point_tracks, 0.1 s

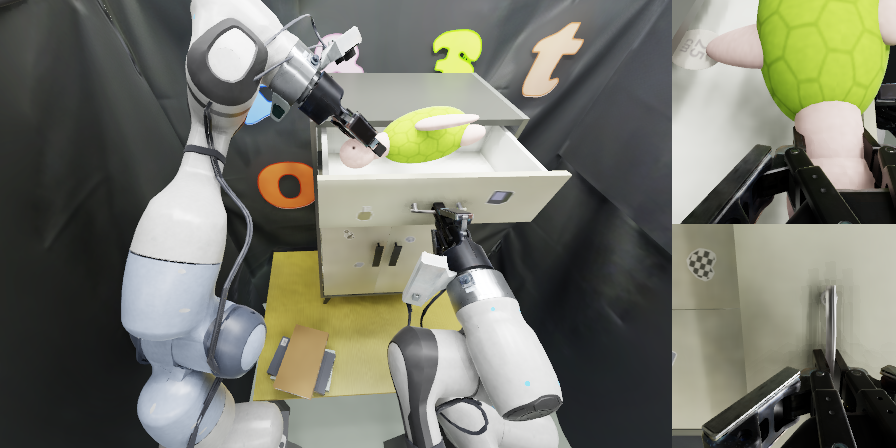R 216 -30 532, -6 -74 66, 1 -67 -75, 9. L 79 -153 506, 76 49 43, 22 43 -87, 42. Camera 1309, 1 -68 -73
0: (460.8, 256.9, 0.453)
1: (436.5, 214.3, 0.543)
2: (440.8, 204.5, 0.522)
10: (329.3, 106.0, 0.454)
11: (381.2, 150.4, 0.479)
12: (370.3, 145.1, 0.533)

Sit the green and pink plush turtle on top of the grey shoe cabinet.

0: (462.0, 257.3, 0.450)
1: (438.3, 212.8, 0.537)
2: (441.4, 205.9, 0.522)
10: (316.7, 88.3, 0.404)
11: (376.0, 131.9, 0.440)
12: (372.1, 130.9, 0.459)
